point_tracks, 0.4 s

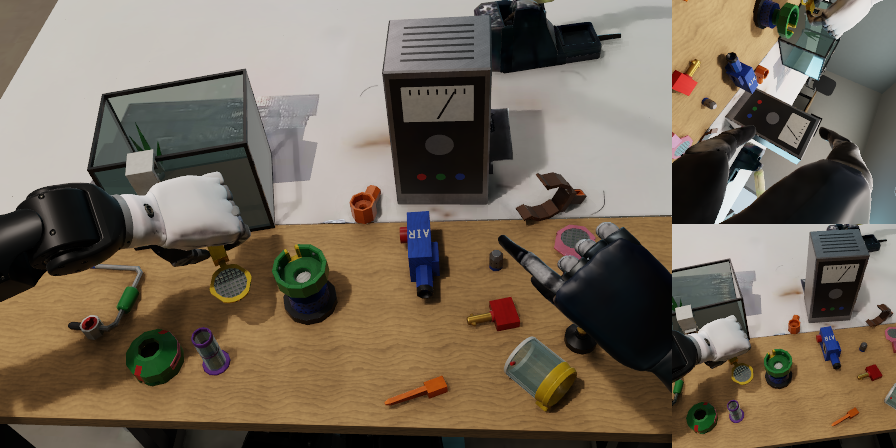R 170 35 625, -54 -27 80, -60 -54 -59, 58, tips -18 66 182, -20 143 190, -26 87 129, -44 91 126, -64 96 121. L -141 32 833, 3 47 88, 92 -35 16, 17, tips 10 99 157, 9 148 161, 19 114 109, 37 109 105, 54 114 103. Camera 710, -14 -63 -76
0: (646.1, 312.7, 0.529)
1: (544.6, 284.2, 0.647)
2: (505.9, 240.2, 0.602)
3: (-0.018, 0.066, 0.182)
4: (-0.020, 0.143, 0.190)
5: (-0.026, 0.087, 0.129)
6: (-0.044, 0.091, 0.126)
7: (-0.064, 0.096, 0.121)
10: (197.5, 201.2, 0.727)
11: (232.5, 245.8, 0.836)
12: (203.3, 256.8, 0.830)
13: (0.010, 0.099, 0.157)
14: (0.009, 0.148, 0.161)
15: (0.019, 0.114, 0.109)
16: (0.037, 0.109, 0.105)
17: (0.054, 0.114, 0.103)

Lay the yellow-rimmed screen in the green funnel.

0: (646.0, 312.8, 0.529)
1: (545.4, 285.3, 0.649)
2: (504.7, 239.0, 0.600)
4: (-0.020, 0.142, 0.190)
10: (238.5, 159.8, 0.685)
11: (260.6, 202.3, 0.799)
12: (244.2, 208.9, 0.796)
16: (0.036, 0.109, 0.105)
